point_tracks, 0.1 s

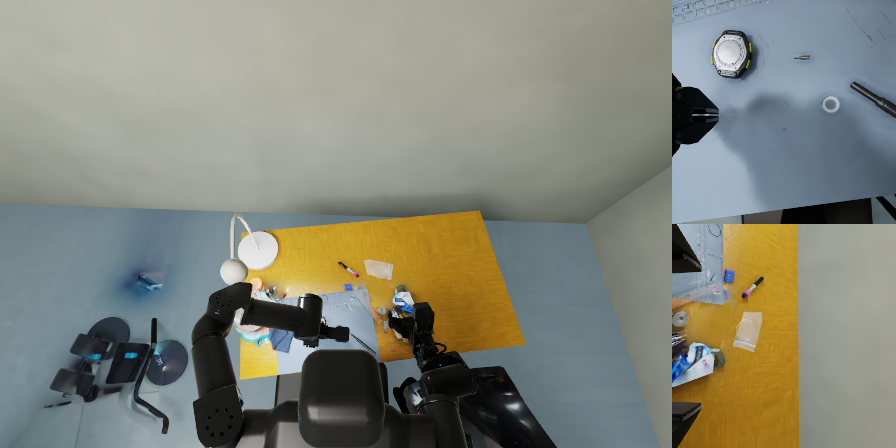R 236 281 1156, -10 -42 90, 99 -9 7, 107. L -86 433 1303, -2 45 89, -8 89 -45, 1. Camera 1391, 2 -45 -89
0: (417.2, 332.6, 1.048)
1: (387.4, 309.5, 1.152)
2: (424.4, 305.4, 1.161)
10: (312.0, 332.9, 1.196)
11: (312.9, 341.1, 1.299)
12: (313.5, 335.4, 1.308)

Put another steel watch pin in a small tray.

10: (308.0, 318.2, 1.210)
11: (309.4, 327.3, 1.313)
12: (309.7, 321.9, 1.322)
